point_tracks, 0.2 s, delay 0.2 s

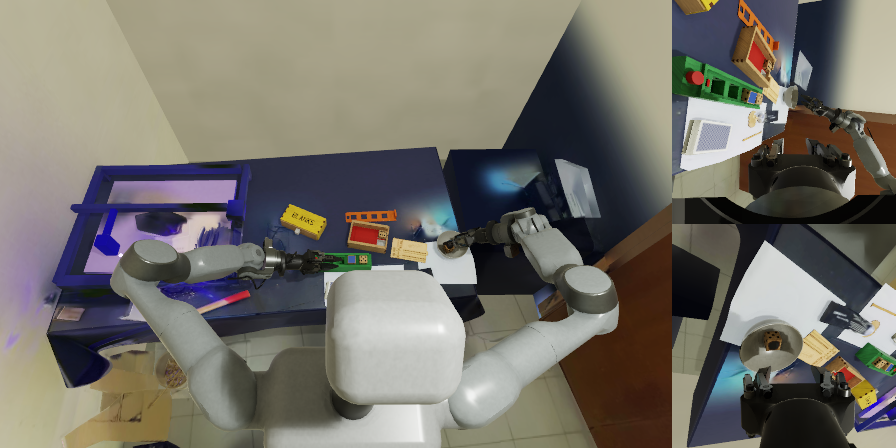R 411 58 1407, -51 14 85, -78 34 -52, 67. L 3 125 1263, 94 5 34, 30 -60 -74, 40. Camera 1347, -1 -50 -86
0: (478.4, 236.3, 1.306)
1: (458.6, 235.8, 1.430)
2: (443.3, 244.6, 1.385)
10: (300.8, 262.2, 1.222)
11: (340.0, 257.9, 1.241)
12: (334.3, 267.7, 1.285)

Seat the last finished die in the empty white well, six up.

0: (448.3, 240.3, 1.309)
1: (424.6, 237.1, 1.426)
2: (414.3, 254.3, 1.370)
10: (325.6, 254.8, 1.213)
11: (356.8, 257.2, 1.285)
12: (343.2, 263.0, 1.317)
